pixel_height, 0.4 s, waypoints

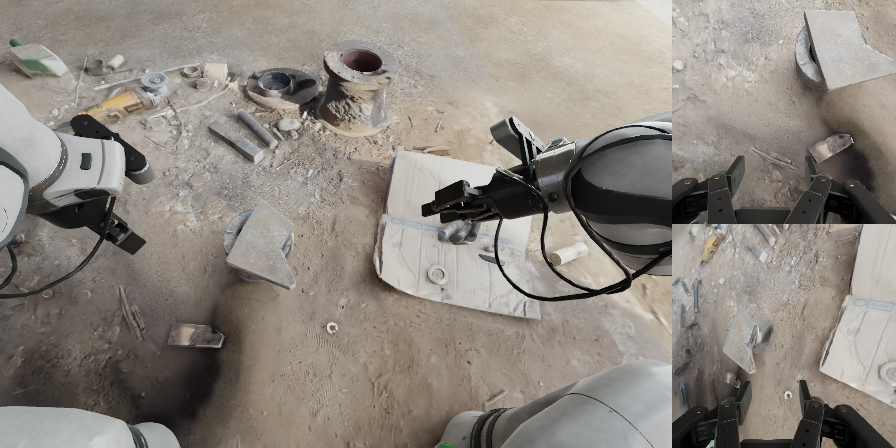R 200 470 362, -61 75 25, 79 59 17, 54. L -325 478 309, -3 97 23, 82 16 -55, 67. Camera 769, 4 81 58, 100 -5 0

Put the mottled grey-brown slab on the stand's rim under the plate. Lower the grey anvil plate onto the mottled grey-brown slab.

R374237226484485549500 L154264224481545520501
